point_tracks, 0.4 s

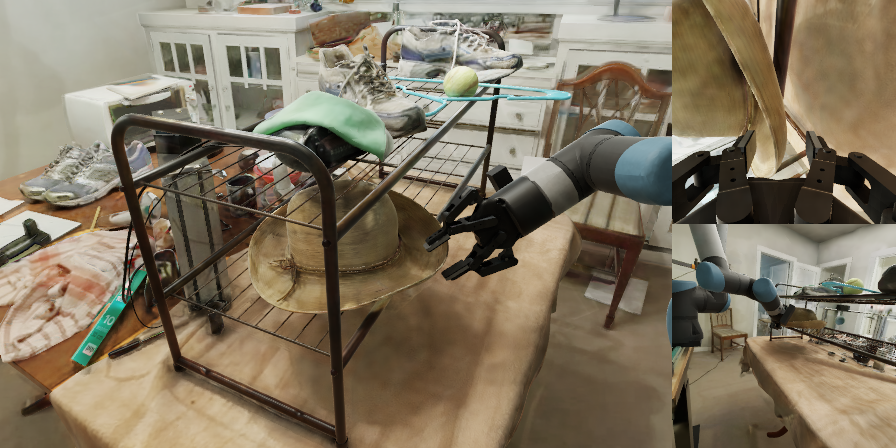R 158 48 670, -83 55 8, 55 79 26, 45. Camera 553, -3 -86 -50
0: (515.1, 211.2, 0.661)
1: (433.2, 239.4, 0.662)
2: (455.2, 273.9, 0.679)

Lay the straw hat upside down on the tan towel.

0: (511.5, 213.8, 0.661)
1: (429.8, 242.1, 0.662)
2: (451.8, 276.5, 0.678)
